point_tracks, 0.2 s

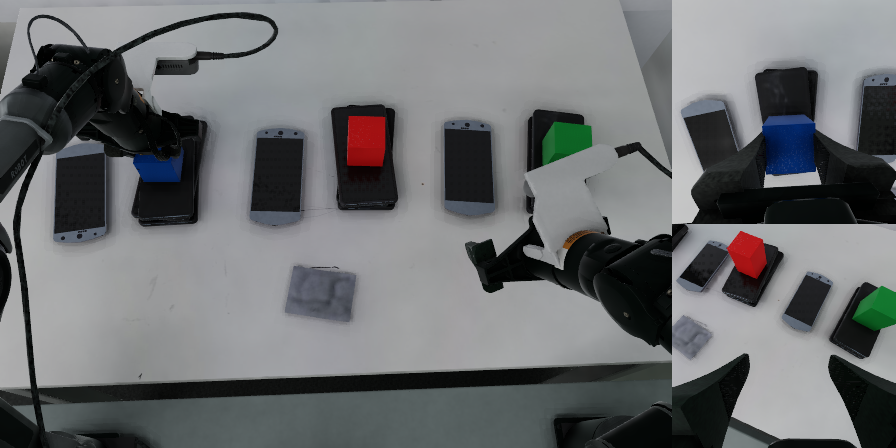R 200 17 662, -22 -15 96, 92 -36 16, 93. L -235 -97 755, -1 20 98, 100 0 1, 47. Camera 728, 1 -40 -92
0: (575.5, 260.9, 0.546)
1: (467.0, 257.0, 0.653)
2: (553.0, 221.4, 0.671)
10: (124.1, 114.4, 0.638)
11: (182.1, 149.5, 0.756)
12: (130.6, 149.5, 0.755)

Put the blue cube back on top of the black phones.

0: (575.5, 260.9, 0.546)
1: (466.6, 257.2, 0.653)
2: (553.3, 221.2, 0.671)
10: (127.9, 116.4, 0.646)
11: (182.6, 149.6, 0.765)
12: (135.6, 149.6, 0.764)
